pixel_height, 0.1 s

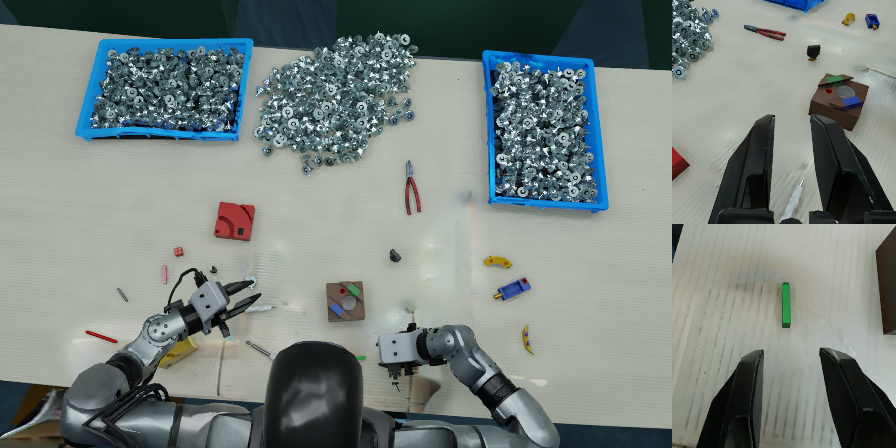R 98 1119 106, -66 75 -5, -8 -1 100, 30. L -140 1006 204, 81 33 48, 51 1 -86, 21. Camera 1158, 1 95 31, 100 -1 0

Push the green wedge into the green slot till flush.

R381356038499499501501 L250292148498499501499
